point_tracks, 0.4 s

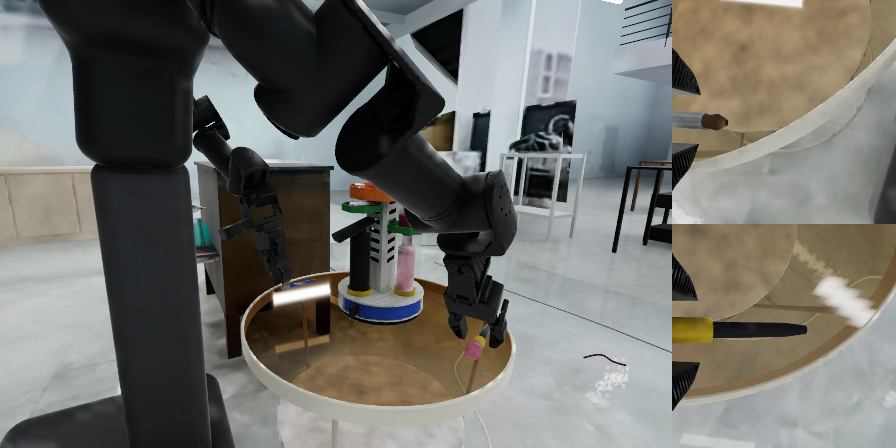R 271 215 653, 29 76 58, 82 12 -57, 44. L -149 153 940, 26 96 12, -66 9 75, 35. Camera 377, 1 -98 -21
0: (474.6, 296.6, 0.583)
1: (461.0, 331.5, 0.671)
2: (496.0, 341.8, 0.635)
10: (269.3, 237.8, 0.926)
11: (276.4, 279.2, 0.960)
12: (287.2, 279.9, 0.919)

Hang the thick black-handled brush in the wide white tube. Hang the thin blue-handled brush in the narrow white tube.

0: (474.9, 301.5, 0.589)
1: (461.0, 335.5, 0.677)
2: (496.2, 346.1, 0.641)
10: (270.3, 242.0, 0.927)
11: (277.1, 283.2, 0.961)
12: (287.9, 284.1, 0.920)
